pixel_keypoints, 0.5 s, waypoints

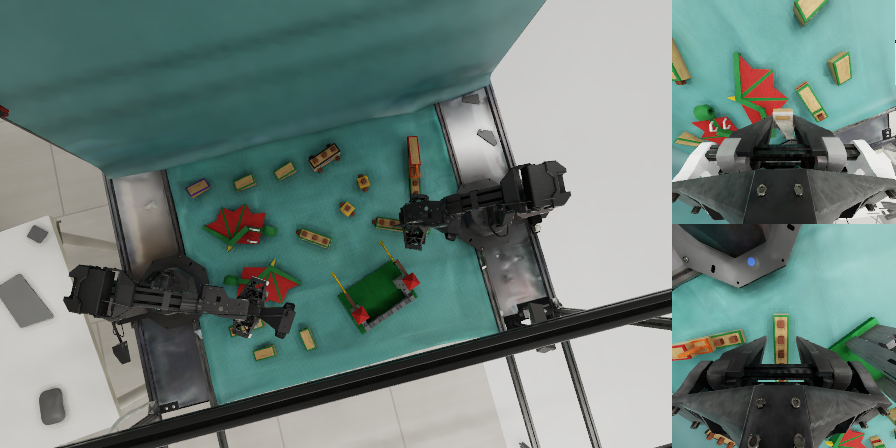R 239 7 1437, 25 16 95, -15 98 -13, 49. L -221 223 1360, 0 12 99, -31 94 -11, 30. Camera 1495, 1 -12 -99

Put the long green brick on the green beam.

R578493500584484500581523500 L393661498399658500406651497
